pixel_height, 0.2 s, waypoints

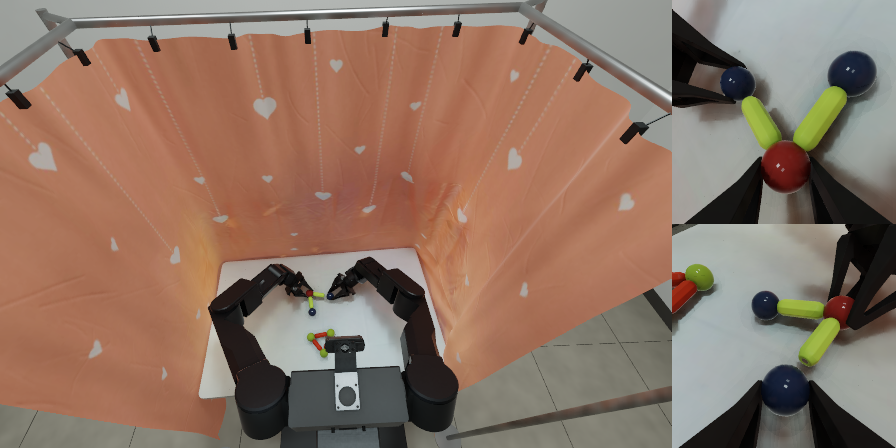R -25 1216 573, -77 49 -40, -48 -4 88, 33. L -131 1217 586, 71 68 -20, -62 46 -64, 33. Camera 1252, 0 78 63, 100 1 0

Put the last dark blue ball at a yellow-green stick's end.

R331295036500501502490 L309292035500500501493
